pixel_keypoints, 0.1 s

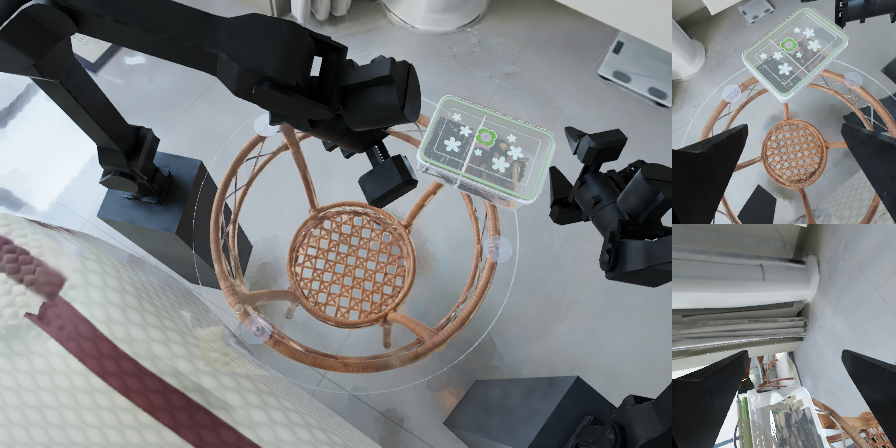R 390 -123 789, -19 -75 64, 7 64 77, 86. L 69 -107 622, 51 7 86, 38 87 -30, 86. Camera 721, 0 -33 -94

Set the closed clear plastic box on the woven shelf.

R763485498737367482715435495 L507349500566430501536338499
